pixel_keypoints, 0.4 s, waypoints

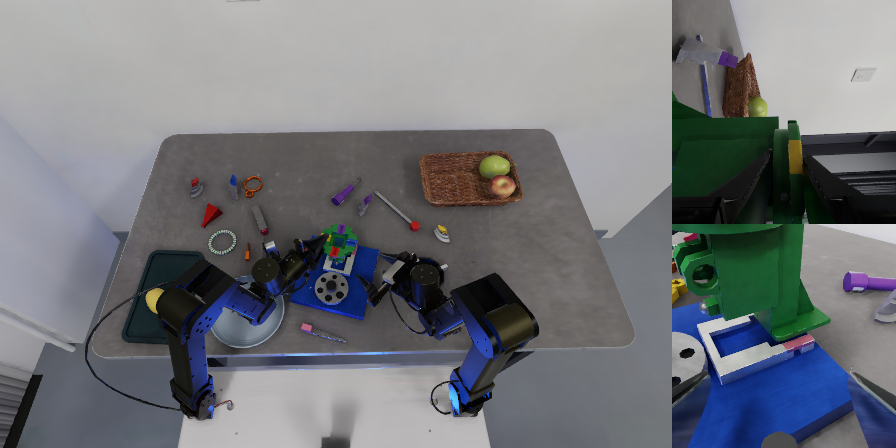R 95 114 1012, -66 -38 65, 70 -61 36, 84. L -27 39 970, 70 -62 36, -3 -53 -85, 16. Camera 986, -3 -53 -85

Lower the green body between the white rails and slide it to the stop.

R571597500521585498549543501 L456573510490524516490530502
